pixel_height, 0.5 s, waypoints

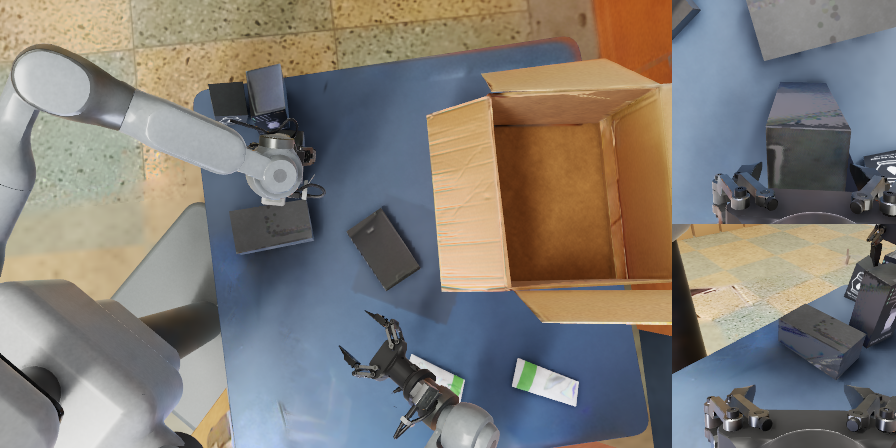R 44 1227 -126, -63 60 50, 59 -6 81, 89. L -101 1263 247, 0 96 27, -100 -2 8, 89. Camera 1438, 1 100 7, 100 -1 0

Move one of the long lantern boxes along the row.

R354330211500500500501 L285149144500500500460
